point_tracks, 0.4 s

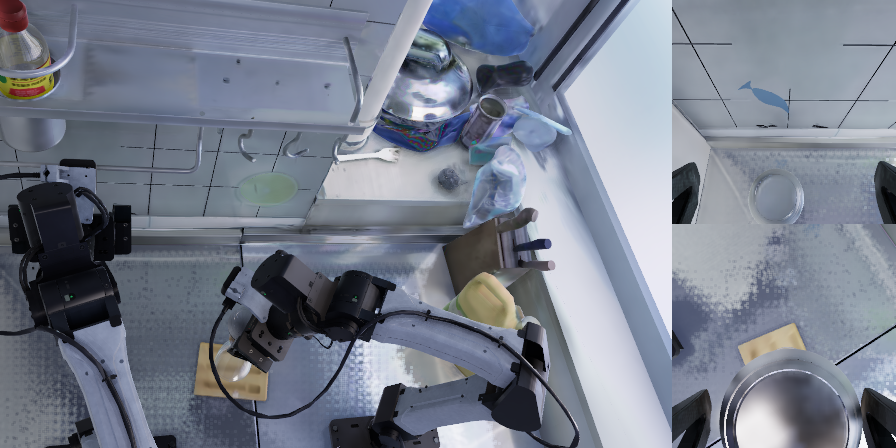R -137 162 1000, -66 24 71, 37 -72 59, 85. L -358 -18 883, -28 -42 86, 95 0 30, 98. Camera 1120, 27 -52 -81
0: (295.3, 317.6, 0.915)
1: (232.1, 356.6, 0.969)
2: (262.4, 301.6, 1.031)
10: (68.7, 251.0, 0.779)
11: (121.1, 210.9, 0.901)
12: (28.6, 210.7, 0.865)

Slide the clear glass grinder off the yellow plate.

0: (292.6, 317.4, 0.919)
1: (231.1, 357.2, 0.974)
2: (261.3, 302.5, 1.036)
